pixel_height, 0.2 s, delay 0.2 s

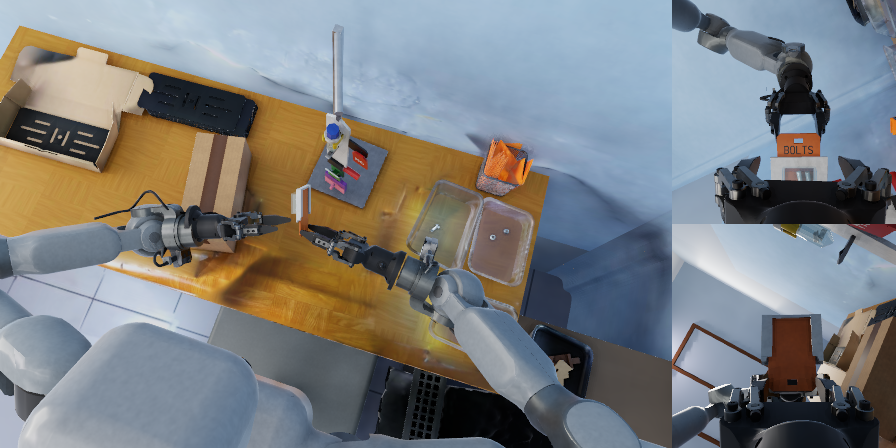R -52 997 275, -91 0 40, 20 87 45, 55. L -106 1002 289, 98 -21 -3, 20 87 45, 89. Camera 1282, 0 96 28, 100 0 0

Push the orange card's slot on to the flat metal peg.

R309230286500500500459 L292223284500499499489
